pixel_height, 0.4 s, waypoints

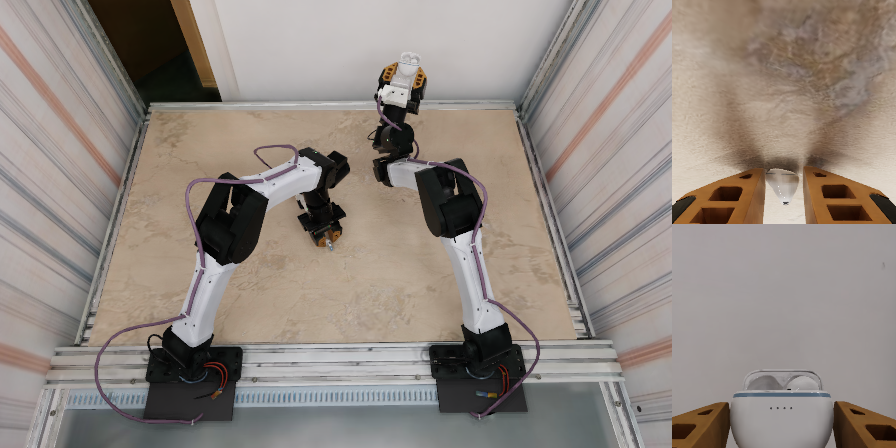R 165 667 782, 29 -50 81, 93 -6 -37, 49. L -23 926 468, 15 95 -28, 88 0 48, 15. Camera 939, 0 87 49, 100 0 0

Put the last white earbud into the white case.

R392072267499495495459 L304188126542490499495
